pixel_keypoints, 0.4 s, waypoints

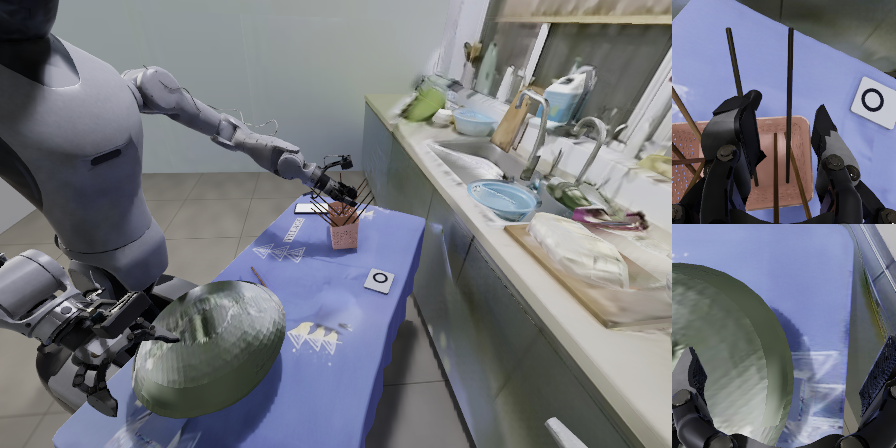R -304 252 482, 76 63 16, -27 53 -81, 121. L 61 -80 1012, 84 47 27, 1 48 -87, 36. Camera 706, 0 -82 -57

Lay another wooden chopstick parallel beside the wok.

L499449511529479516527470506
